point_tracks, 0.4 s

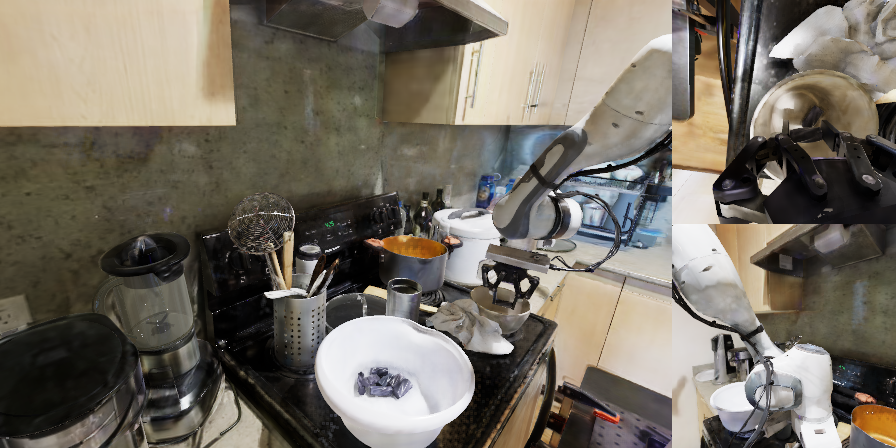R 455 213 920, -3 96 29, -85 -18 50, 40. Camera 548, 3 -95 -31
0: (511.9, 261.5, 0.886)
1: (516.1, 305.7, 0.905)
2: (492.0, 299.3, 0.935)

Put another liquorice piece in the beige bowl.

0: (507.9, 267.0, 0.908)
1: (503.8, 307.4, 0.940)
2: (495.9, 305.2, 0.950)
